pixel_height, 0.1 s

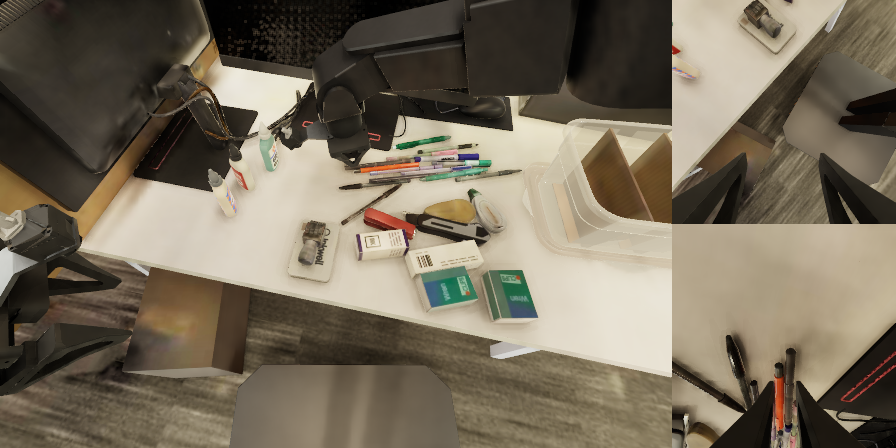R 32 425 389, 19 98 9, -14 -7 99, 17. L -217 291 73, 43 87 24, 49 0 -87, 56. Base. Camera 461, 0 87 50, 100 0 0

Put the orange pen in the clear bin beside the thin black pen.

R352159034500500500501 L110309170500500500501 B500500500
